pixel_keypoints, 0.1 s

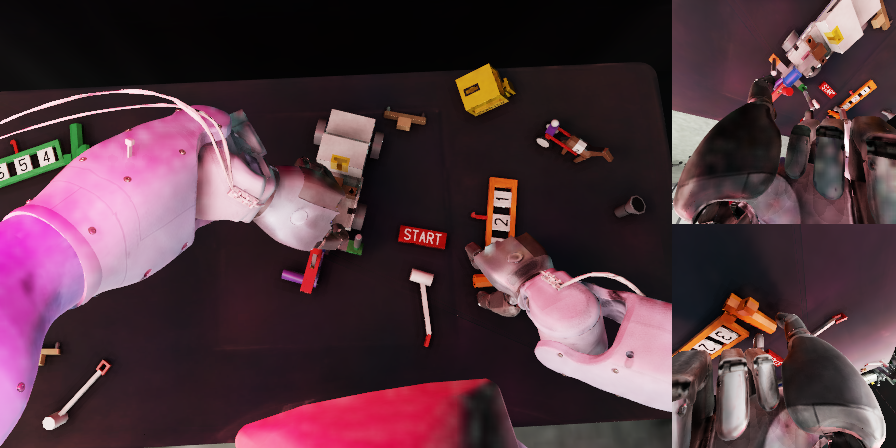R 232 88 927, 1 24 97, 8 97 -24, 36, tips -54 -66 200, -49 -111 200, -28 -75 101, -8 -76 93, 11 -84 84. L -39 -16 770, 7 -14 99, 97 25 -3, 72, tips -58 54 198, -57 141 198, -28 79 97, -7 80 91, 12 87 82. Camera 946, 0 -20 -98

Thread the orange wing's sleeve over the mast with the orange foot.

R665565504642555504648612503t500500500i500501500 L458501500506496500435469500t500501500i500499500m500500500r500500500
